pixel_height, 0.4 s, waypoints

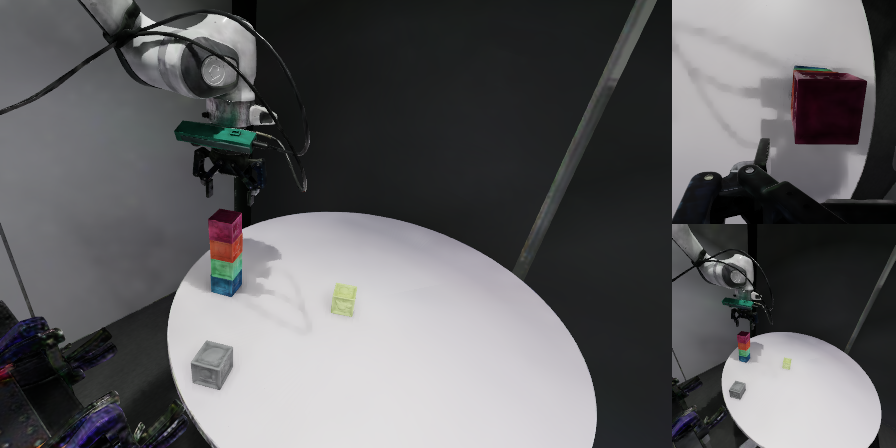R -188 330 680, -2 100 0, -99 -2 13, 88. Camera 573, 6 46 88, 99 -13 0

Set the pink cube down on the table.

R225204243500502498501
